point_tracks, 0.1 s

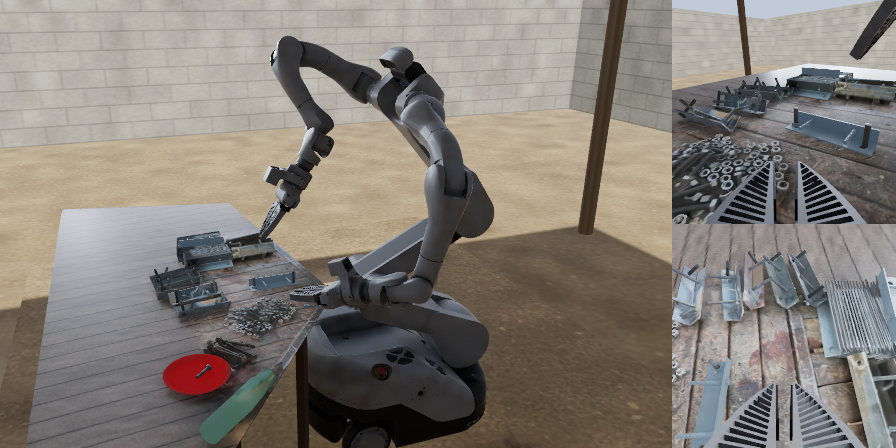R -229 26 2007, -51 85 10, -36 -32 88, 12. L -115 204 1811, -82 10 56, 52 -27 81, 20. Base. Camera 854, 0 -94 -34
0: (283.4, 200.2, 1.995)
1: (266.0, 233.9, 1.993)
2: (263.4, 230.6, 2.021)
10: (330.2, 292.7, 1.743)
11: (300.5, 291.9, 1.827)
12: (292.5, 296.9, 1.795)
base: (0.000, 0.000, 0.000)

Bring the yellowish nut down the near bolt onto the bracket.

0: (283.4, 200.2, 1.995)
1: (266.1, 234.0, 1.992)
2: (263.4, 230.5, 2.021)
10: (337.2, 295.5, 1.746)
11: (305.8, 294.4, 1.826)
12: (298.6, 299.6, 1.793)
